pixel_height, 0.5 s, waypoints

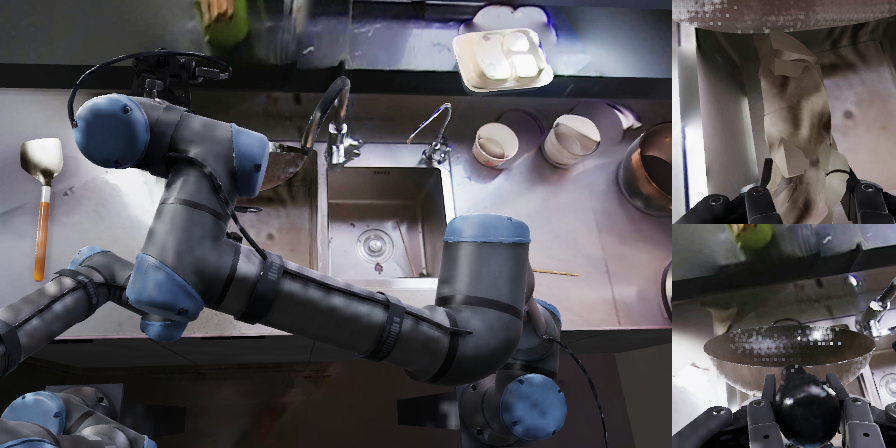R -174 719 441, 7 83 55, 99 0 -12, 36. L -189 1075 387, -4 88 47, 99 11 -12, 41. Camera 1396, 7 93 36, 100 -8 0

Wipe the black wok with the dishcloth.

R194126677500500500464 L229233325499499480461
